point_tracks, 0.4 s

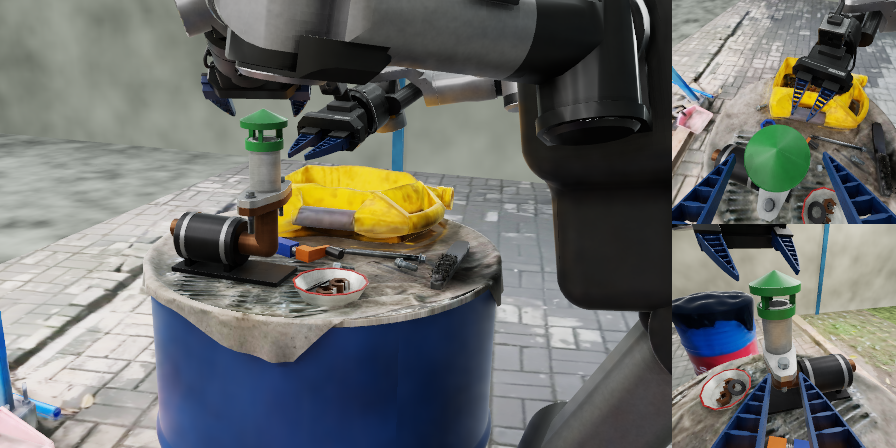R -56 -112 1249, -52 44 -73, -85 -16 51, 27. L -104 -162 1113, 3 31 95, 100 2 -4, 85. Camera 430, 0 -96 -29
0: (339.8, 128.4, 1.337)
1: (313.6, 156.4, 1.237)
2: (289.3, 153.0, 1.261)
10: (252.2, 69.0, 0.999)
11: (299.9, 111.3, 1.111)
12: (227.3, 110.6, 1.115)

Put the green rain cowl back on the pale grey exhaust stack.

0: (339.9, 128.5, 1.337)
1: (313.8, 156.5, 1.237)
2: (289.2, 153.1, 1.261)
10: (246.0, 44.3, 0.955)
11: (296.4, 91.1, 1.067)
12: (219.8, 90.2, 1.071)
